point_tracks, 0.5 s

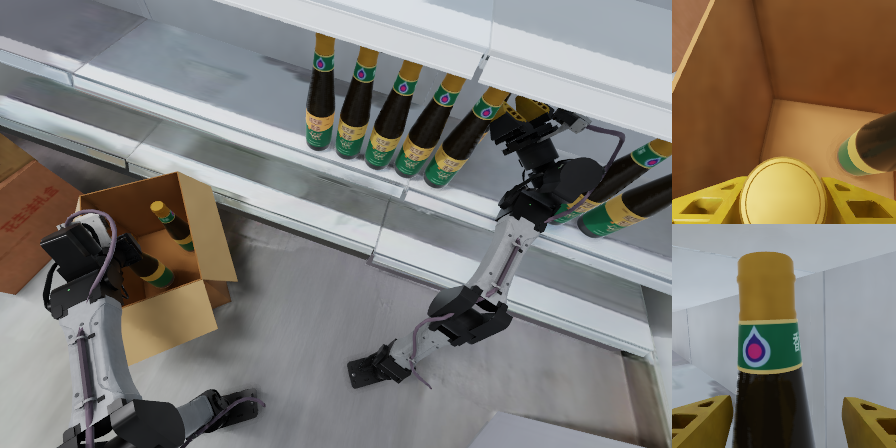R 348 -237 528, -42 -91 3, 86 -39 34, 55. L -531 53 647, -49 -26 84, 82 -45 34, 33. Camera 905, 11 -46 -88
0: (539.2, 158.6, 0.524)
1: (499.9, 108.6, 0.515)
2: (523.9, 99.7, 0.541)
10: (105.1, 265.1, 0.546)
11: (128.7, 240.8, 0.656)
12: (104.6, 251.3, 0.638)

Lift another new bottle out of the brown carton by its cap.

0: (557.7, 186.7, 0.483)
1: (516.0, 131.6, 0.478)
2: (543.3, 122.1, 0.501)
10: (75.0, 253.1, 0.470)
11: (93.3, 224.6, 0.566)
12: (82.5, 229.0, 0.559)
